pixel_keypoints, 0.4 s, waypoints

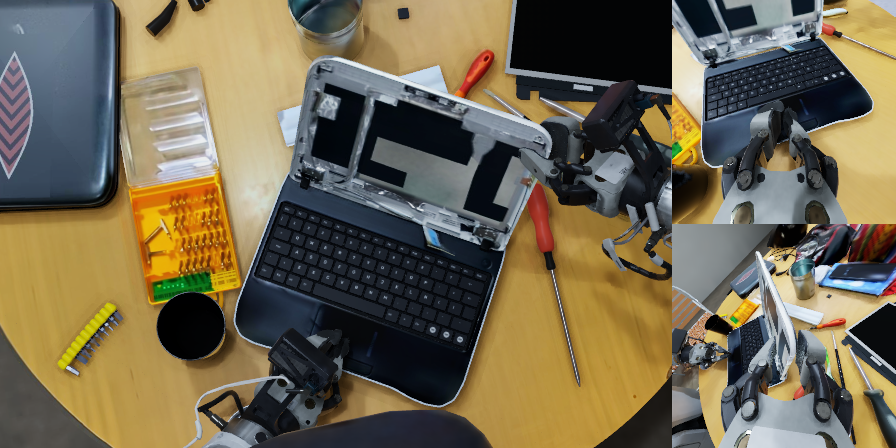R 211 -82 1101, -80 -40 45, 59 -66 47, 27. L 0 139 1203, 55 -64 53, 79 61 -9, 0. Camera 1248, 0 -21 -98

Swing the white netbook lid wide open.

R803405517690367520714334527 L440793501507688502493672502
